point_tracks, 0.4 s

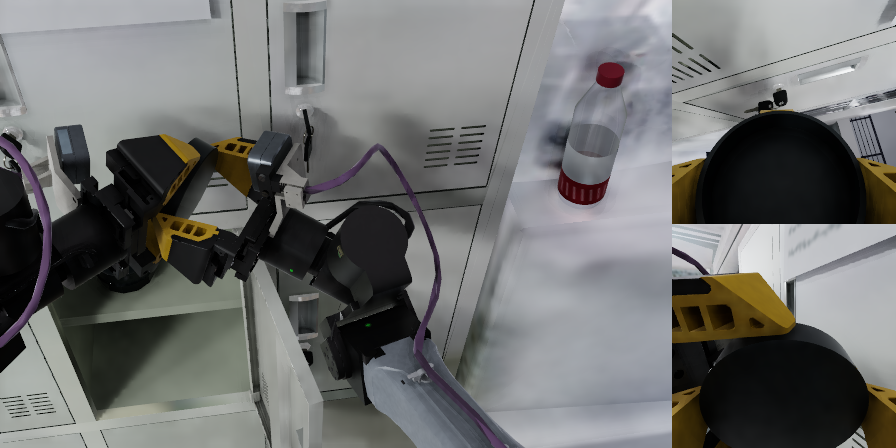R -135 -34 699, -88 -47 -2, 35 -69 63, 86. L -145 -35 697, 67 -50 54, 27 -52 -81, 86. Camera 1112, 3 -67 -74
0: (305.0, 248.6, 0.702)
1: (161.8, 227.4, 0.665)
2: (216.1, 151.6, 0.732)
10: (66.0, 253.9, 0.632)
11: (185.0, 151.5, 0.654)
12: (173.4, 216.2, 0.741)

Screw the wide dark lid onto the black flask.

0: (304.0, 248.2, 0.702)
1: (171.9, 212.2, 0.677)
2: (204.8, 165.2, 0.719)
10: (64.9, 253.2, 0.632)
11: (185.2, 149.6, 0.653)
12: (171.6, 218.4, 0.744)
